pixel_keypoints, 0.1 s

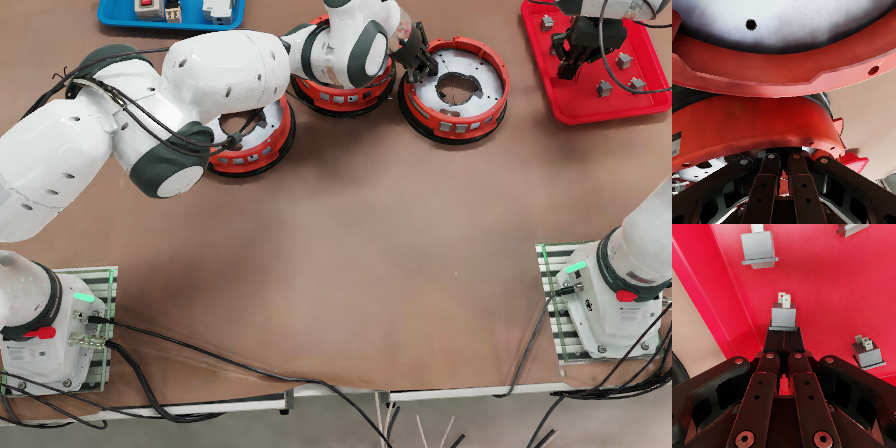R 505 -332 1240, -2 46 89, 99 12 -4, 0. L 205 -336 1222, 54 13 83, 7 -99 11, 0. Camera 1085, 0 -34 -94

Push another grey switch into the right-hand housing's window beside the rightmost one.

R752211501727273501733274501 L564249516587279516586288516
